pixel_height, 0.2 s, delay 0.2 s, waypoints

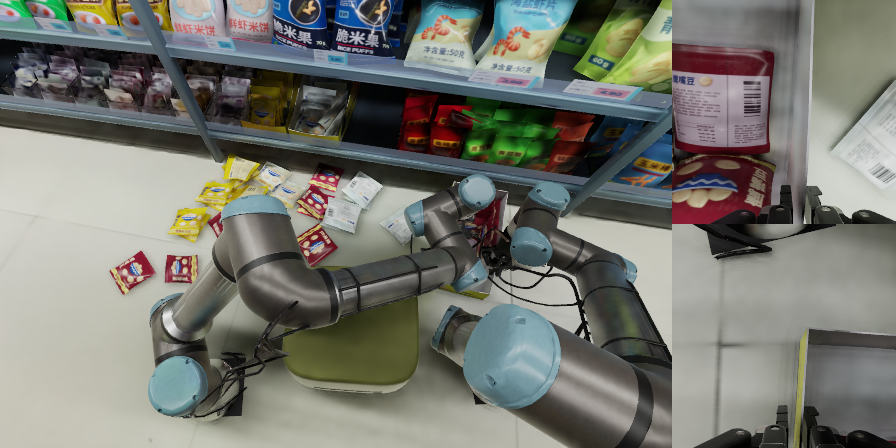R 439 930 329, -6 98 -21, -97 0 24, 13. L 314 902 488, 7 95 30, -97 0 24, 13. Camera 1003, -2 89 46, 100 2 0

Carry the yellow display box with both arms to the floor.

R497271072501496500501 L445219103501497500499
